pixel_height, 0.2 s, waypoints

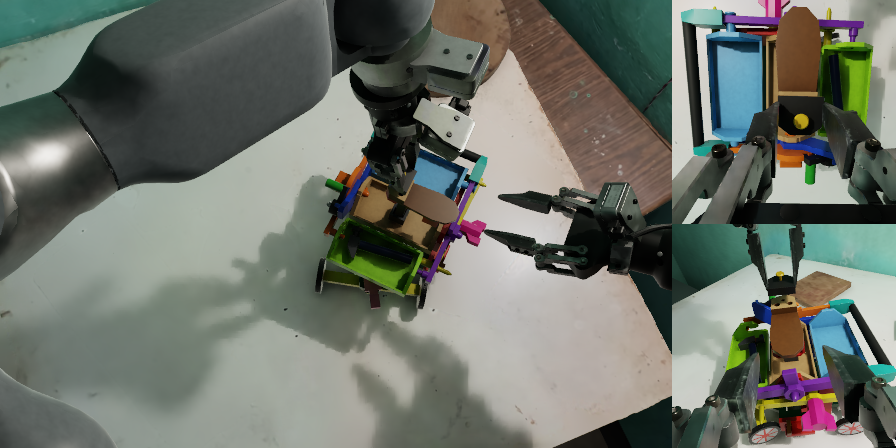R 192 676 250, -83 40 38, 43 2 90, 47. L 82 674 300, 19 98 -11, -44 -2 -90, 31. Camera 922, 0 94 33, 100 0 0

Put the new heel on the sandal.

R501216246500500500499 L405178244499499497469
